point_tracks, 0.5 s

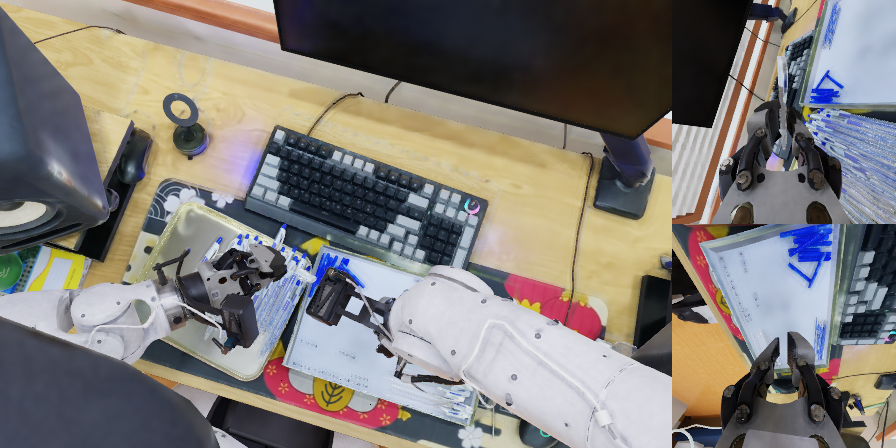R 73 143 831, -17 17 97, 44 -87 23, 10. L -87 59 857, 89 -31 34, 7 82 57, 8. Camera 958, 0 -27 -96
0: (411.8, 323.1, 0.714)
1: (382.6, 332.8, 0.827)
2: (391.3, 314.1, 0.834)
10: (199.3, 292.1, 0.816)
11: (278.7, 270.8, 0.865)
12: (276.3, 256.1, 0.849)

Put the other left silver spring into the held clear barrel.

0: (335.3, 346.0, 0.784)
1: (313.8, 353.1, 0.895)
2: (320.4, 334.6, 0.903)
10: (168.9, 271.3, 0.835)
11: (241.3, 235.3, 0.886)
12: (239.2, 227.0, 0.871)
